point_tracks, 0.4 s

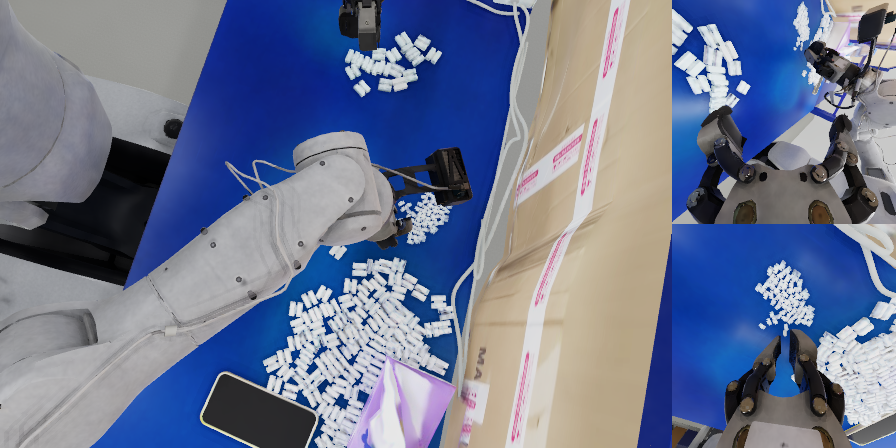R 80 -7 782, 33 10 94, 23 95 -19, 11. L 39 -242 745, 5 90 43, 5 42 -90, 120. Camera 790, 0 -20 -98
0: (368.8, 208.1, 0.670)
1: (389.3, 208.8, 0.785)
2: (394.7, 229.5, 0.779)
10: (361.7, -51.8, 0.694)
11: (370.0, 53.8, 0.681)
12: (359.6, 40.5, 0.808)

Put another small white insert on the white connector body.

0: (368.8, 208.0, 0.669)
1: (389.3, 208.9, 0.785)
2: (394.6, 229.1, 0.779)
10: (362.9, -51.8, 0.692)
11: (371.1, 53.7, 0.678)
12: (361.2, 41.3, 0.805)
